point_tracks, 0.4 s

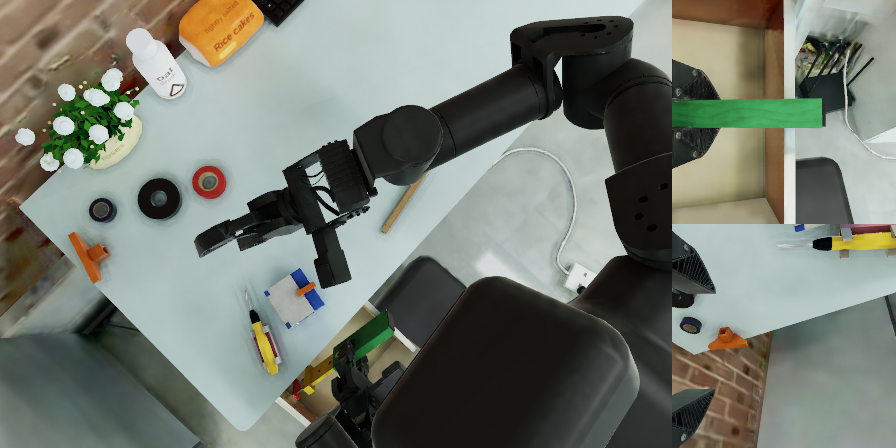R -185 37 805, -77 38 51, -52 7 -85, 85. L 38 268 1135, 2 -41 91, 68 68 29, 20. Camera 998, 0 -17 -99
0: (271.0, 217.7, 0.744)
1: (238.8, 244.6, 0.849)
2: (189.4, 251.9, 0.760)
10: (354.4, 386.4, 1.025)
11: (359.6, 353.6, 1.140)
12: (347.3, 342.3, 1.129)

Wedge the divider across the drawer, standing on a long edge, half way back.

0: (271.0, 217.7, 0.744)
1: (238.9, 244.6, 0.849)
2: (189.3, 252.0, 0.759)
10: (346.6, 393.0, 1.033)
11: (349.2, 357.2, 1.146)
12: (343.1, 351.7, 1.140)
